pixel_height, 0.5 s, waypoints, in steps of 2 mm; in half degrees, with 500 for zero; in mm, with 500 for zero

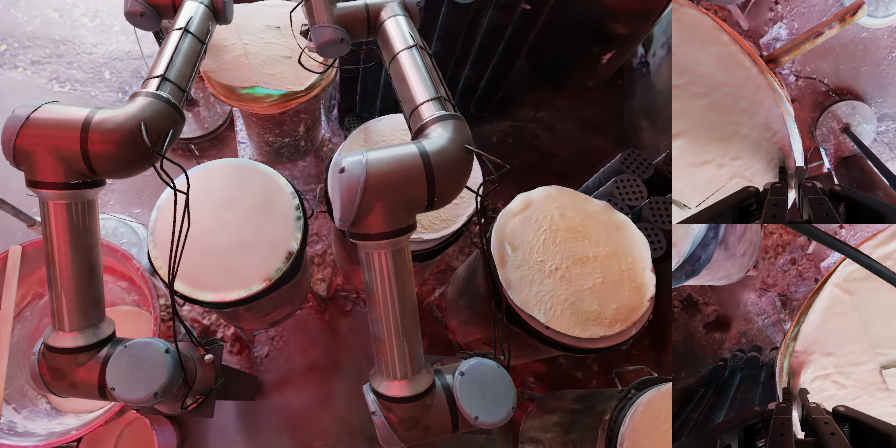R -13 854 867, 6 96 29, -97 -1 23, 9. L -369 863 951, 7 96 28, -97 0 22, 10. Camera 1775, 1 92 39, 100 -1 0

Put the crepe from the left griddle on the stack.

R330050454498500500491 L202028451500500500490
